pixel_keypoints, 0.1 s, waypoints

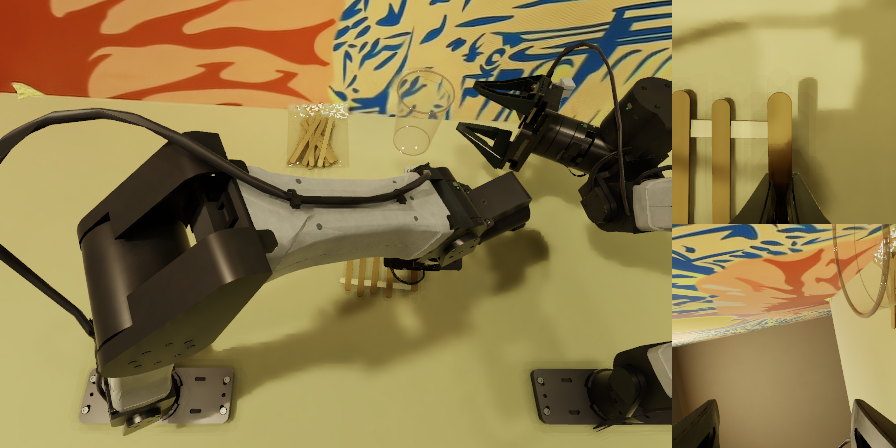R 190 -157 521, -88 -41 22, -8 59 80, 64. L 121 40 594, 6 14 99, 100 4 -7, 8. Camera 587, 1 -43 -90

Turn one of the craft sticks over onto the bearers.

R725380500650288498626368504 L585535519578545517563543515
